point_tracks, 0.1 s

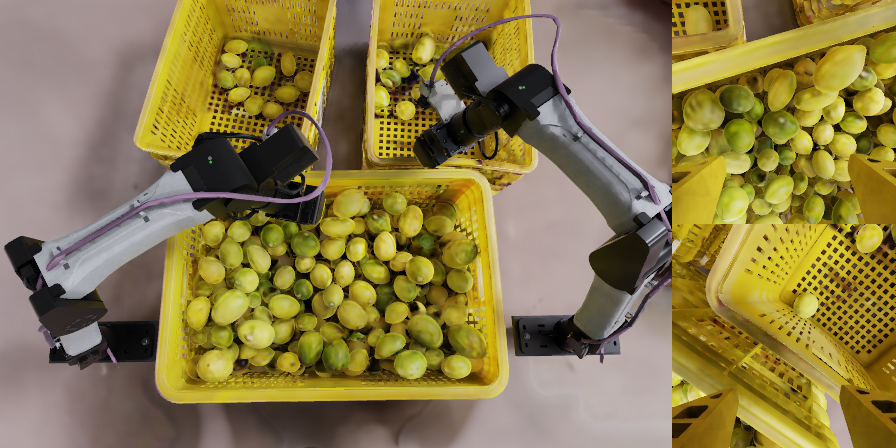R 191 -149 790, -26 11 96, 79 -54 28, 66. L -80 -37 728, 23 9 97, 95 19 -25, 78. Camera 1070, 1 -22 -98
0: (474.2, 123.2, 0.675)
1: (420.4, 156.3, 0.777)
2: (453.6, 134.2, 0.802)
10: (262.4, 191.2, 0.612)
11: (316.7, 208.1, 0.716)
12: (264.5, 197.8, 0.740)

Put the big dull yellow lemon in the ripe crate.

0: (477.0, 131.1, 0.654)
1: (418.5, 162.0, 0.754)
2: (449.5, 135.9, 0.780)
10: (270.7, 210.6, 0.607)
11: (323.1, 221.3, 0.714)
12: (268.9, 213.8, 0.735)
